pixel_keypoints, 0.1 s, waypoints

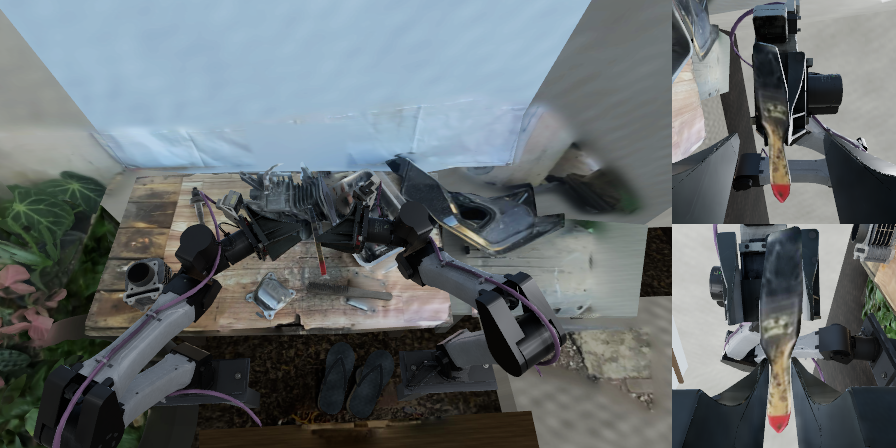R -28 31 754, -99 -14 1, -5 42 91, 16. L -89 17 749, 82 -50 29, 9 -40 -91, 63. Camera 925, 0 -51 -86

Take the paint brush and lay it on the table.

R542536491487522497487528479 L413556504463501500464525507
